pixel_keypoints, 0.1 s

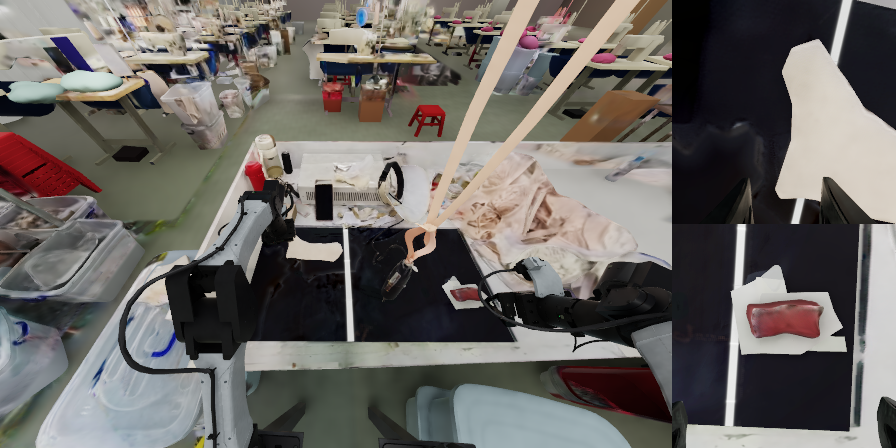R 417 186 452, -2 21 98, 100 -7 4, 97. L -185 57 666, -3 44 90, 98 -17 12, 35. Camera 629, 1 -63 -78

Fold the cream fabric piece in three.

R738639473649622482700615479 L441504505455525501442528501
